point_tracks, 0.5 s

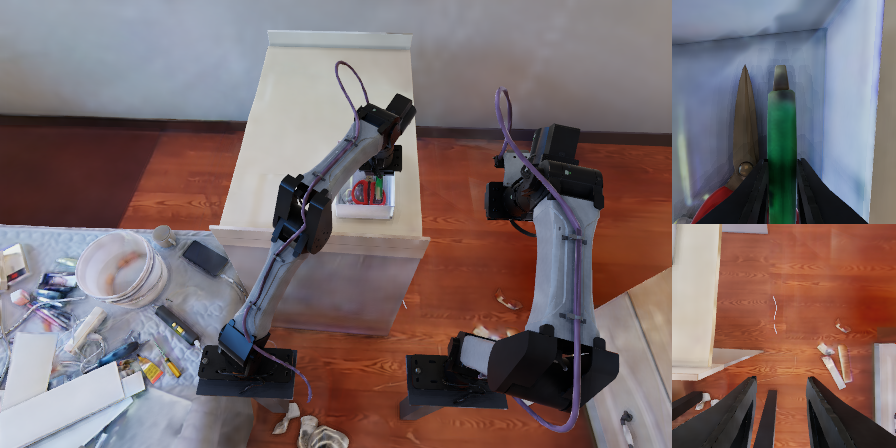R 324 -36 742, 3 6 100, 100 3 -4, 31. L 113 -136 956, 10 23 97, 99 2 -11, 17. Camera 1071, 0 -53 -85
0: (526.4, 198.3, 0.622)
1: (484.6, 205.4, 0.743)
2: (510.6, 206.2, 0.741)
10: (380.4, 151.8, 0.840)
11: (386.9, 171.4, 0.954)
12: (372.4, 171.4, 0.958)

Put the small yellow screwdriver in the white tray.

0: (526.5, 198.3, 0.622)
1: (484.4, 205.4, 0.742)
2: (510.8, 206.2, 0.741)
10: (380.4, 154.0, 0.845)
11: (388.7, 173.9, 0.958)
12: (368.5, 173.5, 0.963)
